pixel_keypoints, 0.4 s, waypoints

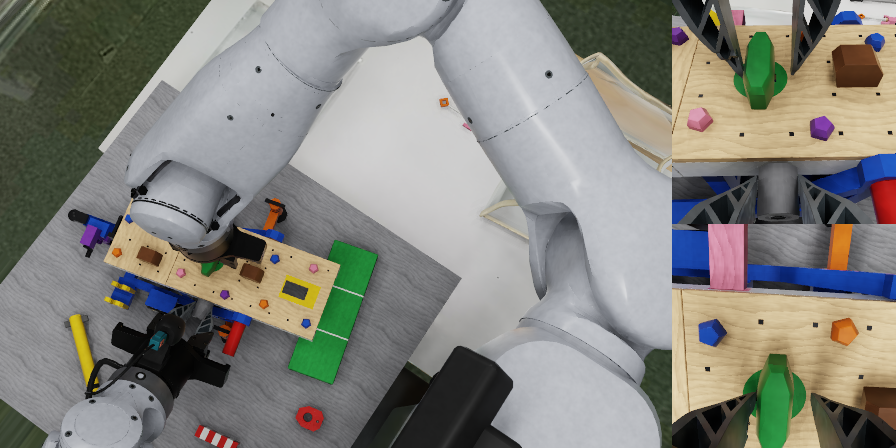R -151 41 1003, -1 32 95, 95 28 -9, 27. L -171 114 1010, 25 -49 84, 94 34 -8, 20. Camera 1240, 0 -23 -97

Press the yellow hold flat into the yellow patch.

R362494483359533484394550485 L324727500373639501357630499
